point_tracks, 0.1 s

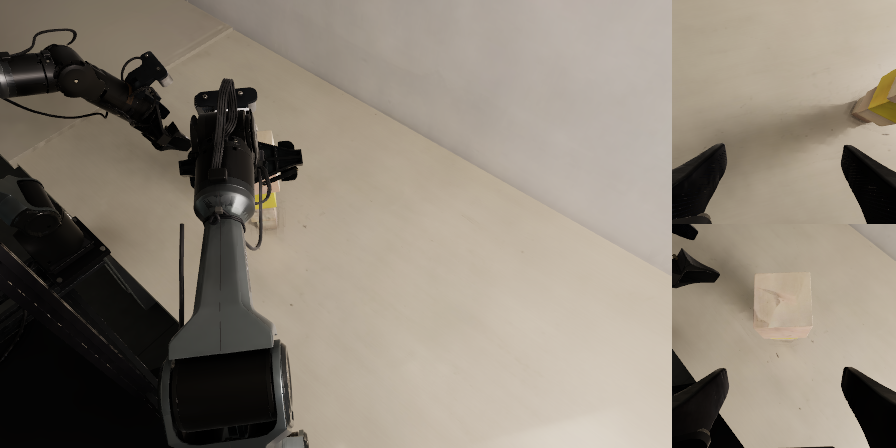R -133 -81 723, -8 4 100, 99 -10 8, 100. L -311 -184 914, 43 22 88, 58 67 -45, 99. Camera 837, 0 -57 -82
0: (237.2, 155.4, 0.603)
1: (207.2, 173.9, 0.718)
2: (287.2, 166.5, 0.727)
10: (121.8, 99.3, 0.809)
11: (187.0, 146.4, 0.887)
12: (160.2, 110.1, 0.941)

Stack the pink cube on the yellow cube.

0: (238.0, 165.4, 0.597)
1: (208.2, 185.3, 0.712)
2: (288.7, 177.6, 0.721)
10: (121.8, 99.4, 0.809)
11: (187.0, 146.5, 0.887)
12: (160.2, 110.1, 0.941)
